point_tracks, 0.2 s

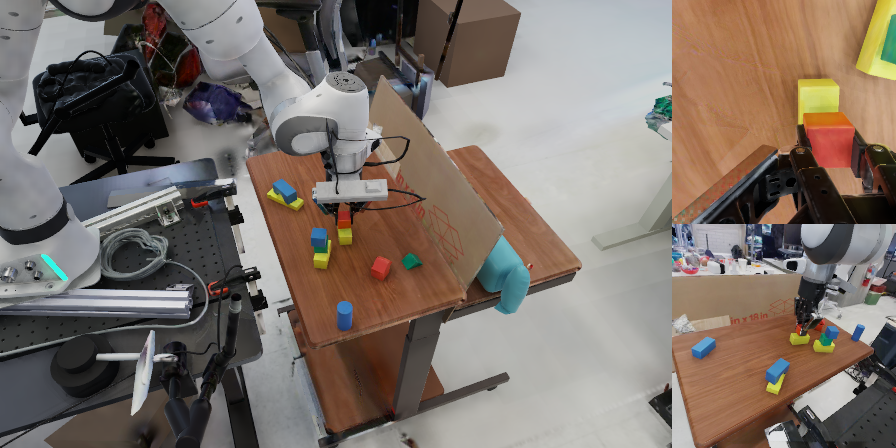R 18 -12 1082, 1 68 74, -100 6 -5, 29. Camera 837, -1 -68 -73
0: (344.2, 178.6, 0.994)
1: (354.8, 217.9, 1.083)
2: (333.0, 219.2, 1.081)

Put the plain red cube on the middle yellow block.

0: (344.4, 180.8, 0.998)
1: (361.5, 219.4, 1.088)
2: (326.2, 221.4, 1.085)
